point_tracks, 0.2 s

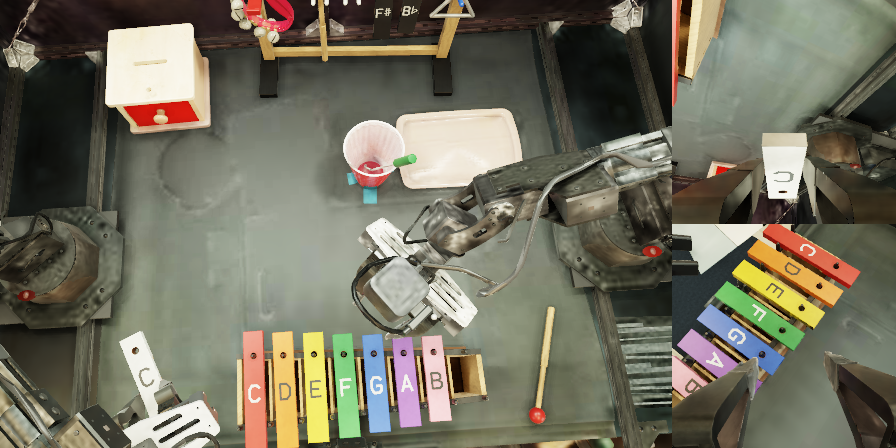R 50 112 617, -51 66 56, -69 -70 20, 52. L -222 209 612, -25 -18 95, -87 47 -14, 27. Camera 854, -1 -28 -96
0: (437.8, 254.1, 0.550)
1: (398.0, 337.3, 0.609)
2: (356.6, 293.9, 0.624)
10: (140.8, 457.2, 0.497)
11: (134.7, 406.0, 0.608)
12: (170.7, 385.8, 0.615)

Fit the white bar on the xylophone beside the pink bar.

0: (414.5, 238.4, 0.530)
1: (385.8, 325.1, 0.595)
2: (340.2, 286.1, 0.608)
10: (151.3, 456.4, 0.470)
11: (159.1, 394.3, 0.584)
12: (175.4, 386.9, 0.587)
